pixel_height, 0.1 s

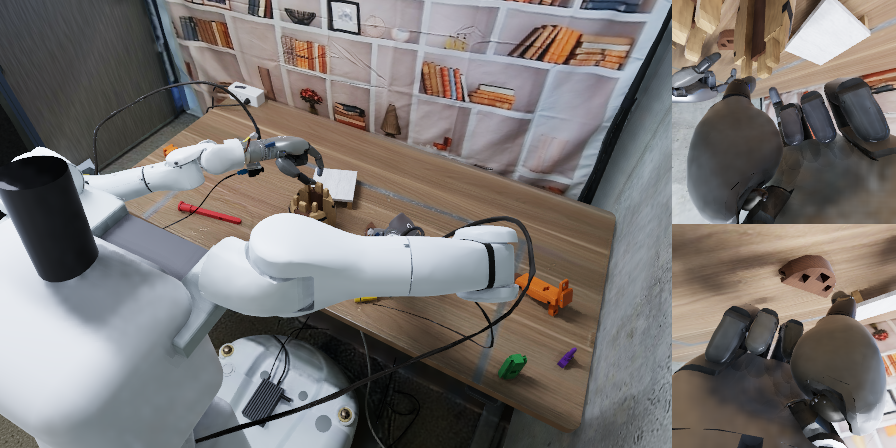R 135 893 802, -25 85 46, -91 -5 -41, 63, tips -69 -127 233, -67 -204 232, -28 -136 138, -7 -141 132, 7 -152 120. L -50 773 886, 49 86 -14, 41 -9 91, 22, tips -63 150 219, -63 182 219, -32 148 126, -15 158 120, 5 162 111. Camera 965, 0 73 68, 100 0 0

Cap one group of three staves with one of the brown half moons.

R382233072500499496503t500500500i500501500 L316178192500500500503i500499500m500500500l500500500
